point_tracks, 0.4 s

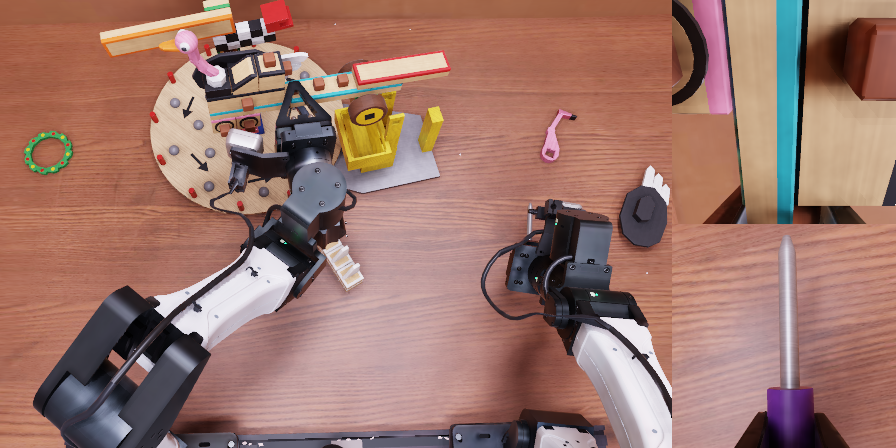R 291 48 854, 5 -21 98, 99 15 -2, 17. L -51 -162 735, -19 -93 33, 10 -35 -93, 27. Camera 895, 1 -33 -95
0: (557.0, 280.6, 0.737)
1: (518.2, 254.0, 0.854)
2: (542.8, 257.8, 0.854)
10: (312.1, 182.2, 0.695)
11: (296.8, 87.8, 0.713)
12: (295.6, 107.9, 0.757)

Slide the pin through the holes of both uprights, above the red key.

0: (558.5, 249.7, 0.695)
1: (503.6, 212.8, 0.800)
2: (515.5, 216.0, 0.806)
10: (311.9, 182.1, 0.695)
11: (296.2, 93.7, 0.726)
12: (295.7, 102.4, 0.744)
